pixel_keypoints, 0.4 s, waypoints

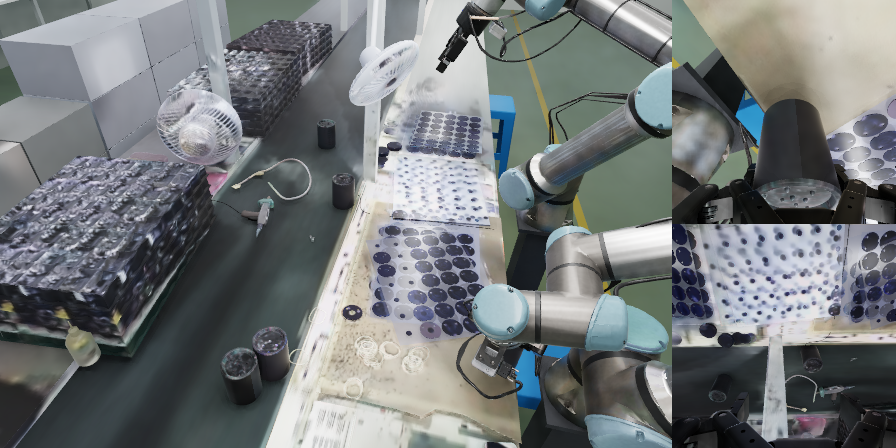R 287 -436 1210, -47 63 62, -24 58 -77, 88. L 347 221 878, 38 32 86, -78 -39 49, 73. Camera 812, 0 -79 -61

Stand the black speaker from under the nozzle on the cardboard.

L665664515649658510688688517
